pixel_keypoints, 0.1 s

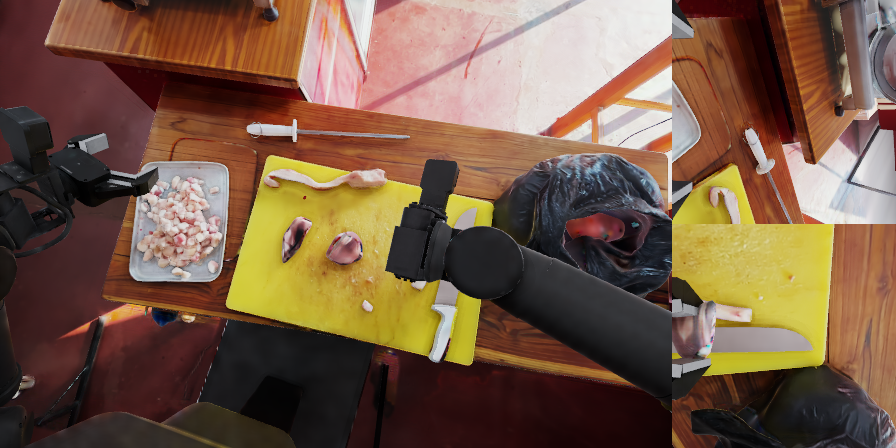R 204 49 601, 49 12 87, 85 18 -50, 35. L -350 -126 569, 43 -54 72, 85 52 -12, 107. Camera 734, 0 -19 -98

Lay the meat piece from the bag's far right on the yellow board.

R572539536586544514595548544
